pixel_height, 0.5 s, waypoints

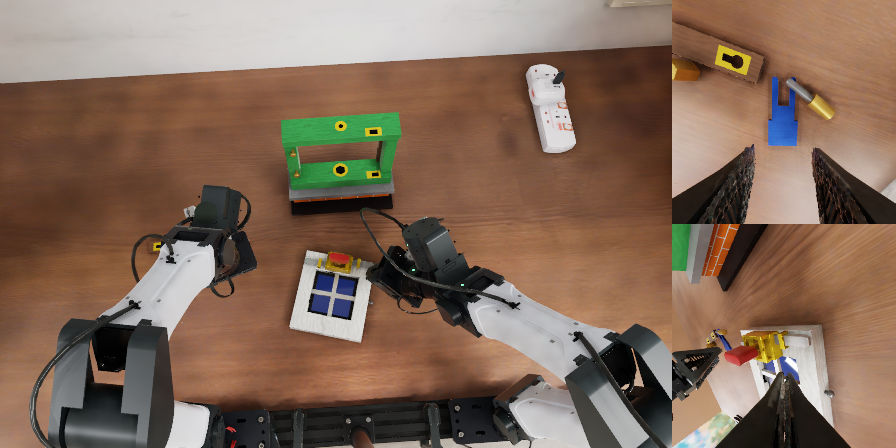R 62 843 230, -58 76 30, 68 65 -34, 0. L -200 866 256, -8 98 21, 92 -1 39, 45. Camera 909, 0 93 36, 100 1 0

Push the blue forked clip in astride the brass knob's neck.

R373273066500500500500 L232267015499500500501
